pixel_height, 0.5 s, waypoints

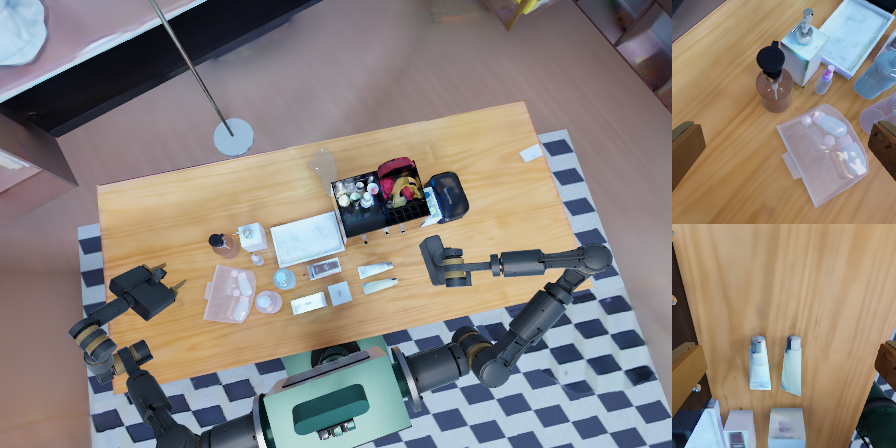R 298 1261 140, 0 100 0, 28 0 -96, 71. L -484 1134 98, 39 77 51, 80 0 -60, 72. Camera 1475, 0 98 22, 100 0 0

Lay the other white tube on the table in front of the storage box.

done
